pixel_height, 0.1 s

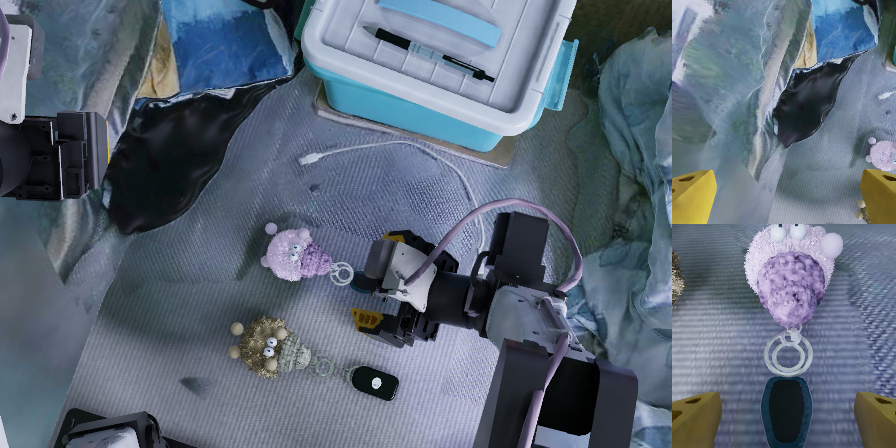R 40 939 149, -82 52 25, 30 2 95, 67. L -248 636 224, 2 87 49, 100 0 -4, 74. Camera 954, 0 97 23, 100 0 0

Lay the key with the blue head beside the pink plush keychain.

R381282035505501498501 L035135318500500500499
